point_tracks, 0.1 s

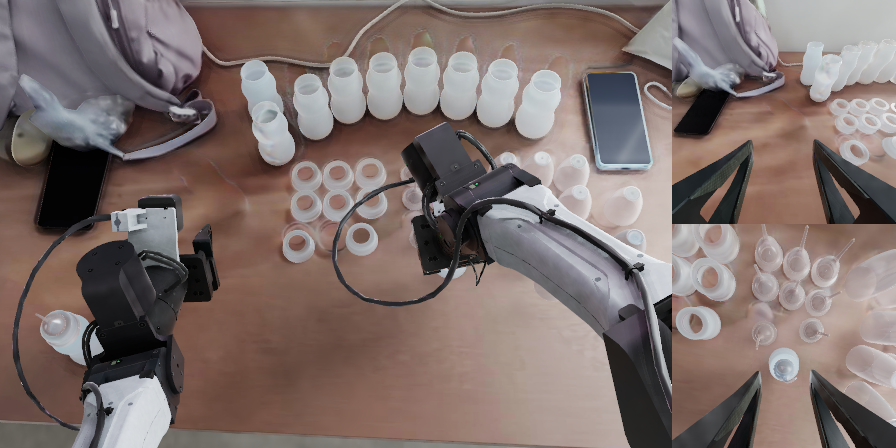R 146 27 837, 5 16 99, 98 -21 -1, 51. L -192 14 822, 4 -58 81, 100 -4 -7, 63. Camera 839, -10 -41 -91
0: (465.9, 231.0, 0.719)
1: (424.3, 251.6, 0.837)
2: (479.8, 239.5, 0.836)
10: (155.2, 300.9, 0.724)
11: (213.2, 234.2, 0.819)
12: (147.3, 236.6, 0.825)

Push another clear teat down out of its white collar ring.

0: (465.9, 231.0, 0.719)
1: (424.2, 251.7, 0.837)
2: (480.0, 239.5, 0.836)
10: (159.6, 335.3, 0.713)
11: (182.1, 259.3, 0.815)
12: (118.1, 289.6, 0.808)
